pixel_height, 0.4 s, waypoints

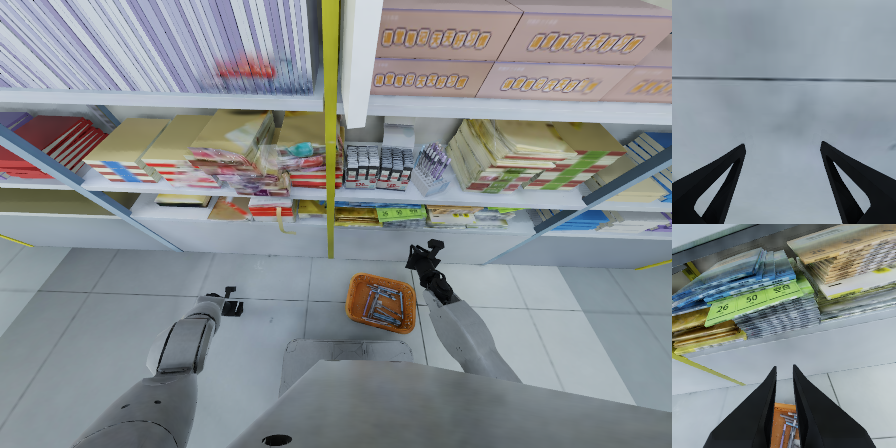R 311 695 325, 1 42 91, 97 22 -12, 19. L -513 1104 157, 0 100 0, 100 0 -1, 89. Base. Camera 1153, 1 85 53, 100 -1 0

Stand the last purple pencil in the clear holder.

R395268313465508513501 L233311049500500500500 B500500500
